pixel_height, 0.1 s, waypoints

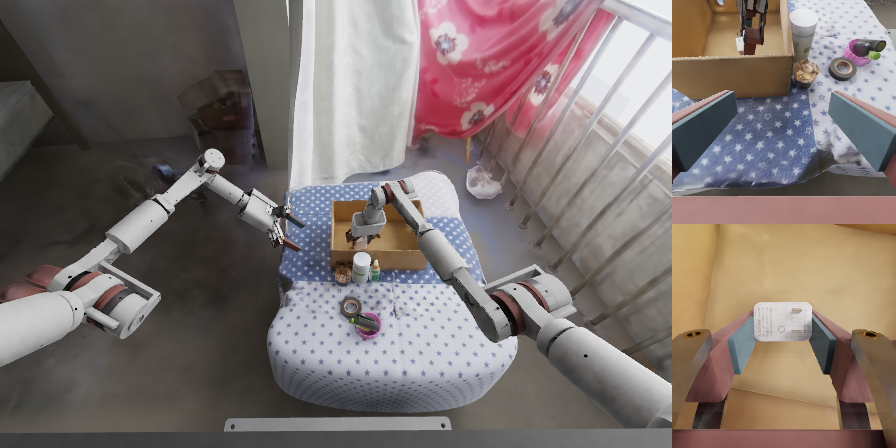R 75 808 639, -6 94 33, 98 0 17, 40. L -102 713 576, 71 70 -7, -8 -1 -100, 78. Base. Camera 848, 0 75 66, 100 0 0

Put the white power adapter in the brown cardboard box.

R361243035499500500494 L302238135501499501500 B500500500
